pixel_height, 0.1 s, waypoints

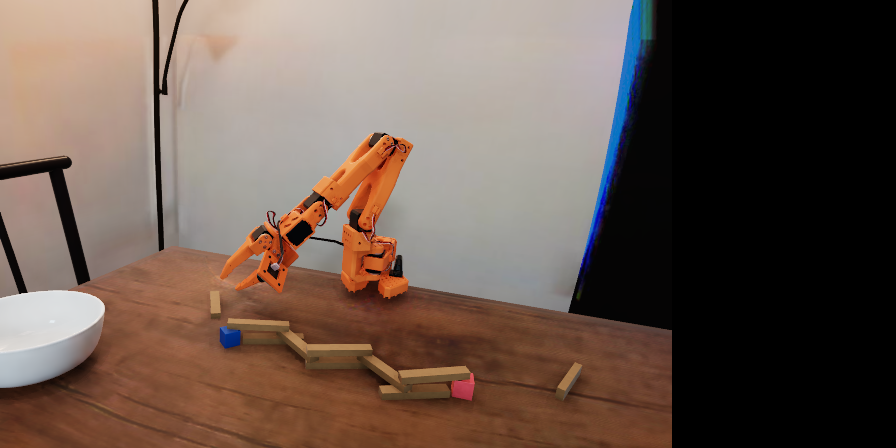R -129 229 566, -67 71 -22, 66 71 24, 21. Camera 275, 2 24 97, 100 -8 0

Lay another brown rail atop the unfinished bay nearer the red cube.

R220269058509500473501
